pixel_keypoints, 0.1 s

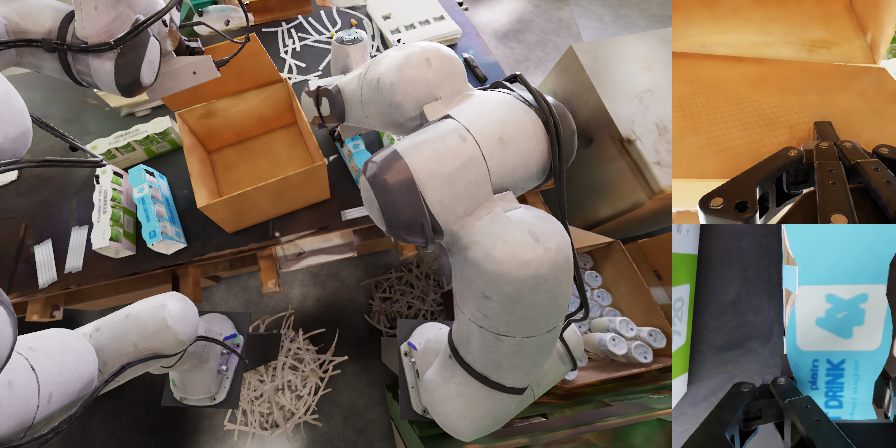R 44 -265 902, 5 36 93, -93 36 -9, 53. L -350 -359 656, -17 -14 97, -91 41 -10, 0. Camera 825, -4 -35 -94

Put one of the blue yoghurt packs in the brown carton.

R514327470519367472509373475 L325205529341250524353246525
